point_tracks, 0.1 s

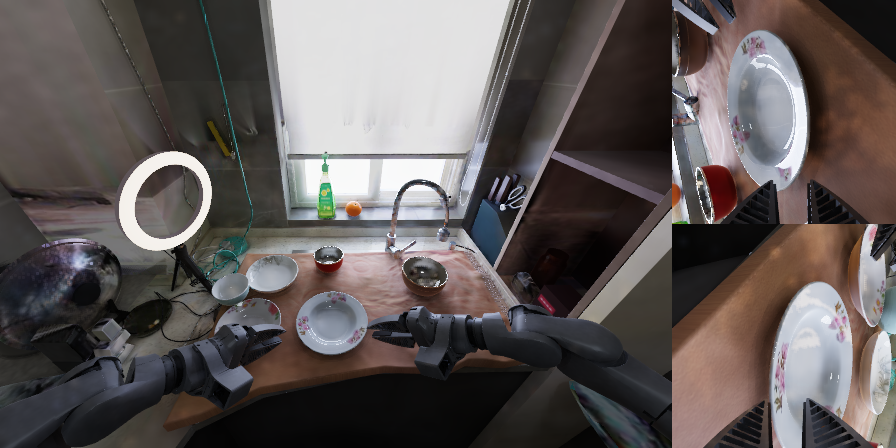R 102 278 645, -70 26 66, -50 -84 -21, 22. L -145 277 611, 52 13 85, -38 92 9, 21. Base. Camera 650, 0 -84 -55
0: (417.3, 331.8, 0.565)
1: (378.8, 336.2, 0.650)
2: (371.2, 324.2, 0.641)
10: (235.9, 350.5, 0.509)
11: (274.7, 343.0, 0.613)
12: (280.6, 328.5, 0.609)
base: (0.000, 0.000, 0.000)

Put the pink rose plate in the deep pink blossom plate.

0: (422.9, 331.0, 0.557)
1: (383.5, 336.5, 0.641)
2: (374.9, 322.5, 0.631)
10: (218.7, 362.7, 0.486)
11: (257.7, 351.0, 0.596)
12: (263.3, 332.9, 0.594)
